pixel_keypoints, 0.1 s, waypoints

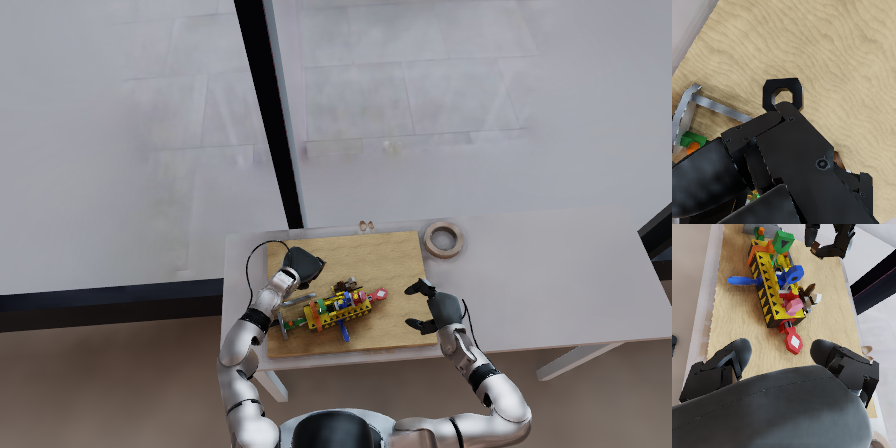R 174 192 1062, -74 6 67, -3 -100 7, 55, tips -14 43 129, -15 107 126, -47 34 57. L -70 143 1152, 17 58 80, 68 -65 33, 13, tips 22 67 118, 27 88 123, 51 33 44. Camera 1173, -2 -49 -87

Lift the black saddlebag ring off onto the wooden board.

R619626501574647500572596501t500501500i500499500 L465551505473581506467588510t500500500i500500500
